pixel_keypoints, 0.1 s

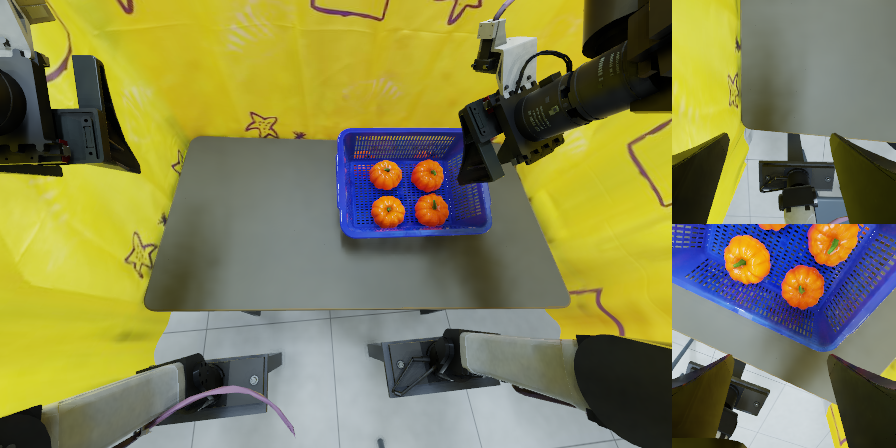R 233 -93 386, -25 4 97, 87 -44 25, 82. L -297 -74 294, -10 -8 99, 99 -6 10, 87. Camera 564, 5 -43 -90

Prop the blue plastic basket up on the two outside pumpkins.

R774356344638407420704395387 L123368499304406499208412499
